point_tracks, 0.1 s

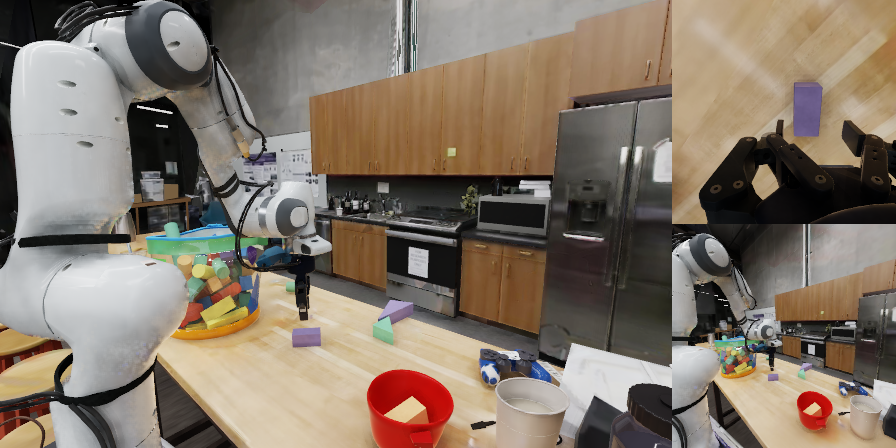R -83 234 866, 6 99 15, -3 -15 99, 66. Camera 459, -3 -99 -16
0: (301.4, 268.6, 0.848)
1: (303.8, 319.3, 0.823)
2: (305.8, 305.8, 0.909)

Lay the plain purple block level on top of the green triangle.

0: (303.2, 275.1, 0.849)
1: (304.5, 325.9, 0.826)
2: (305.9, 311.5, 0.911)
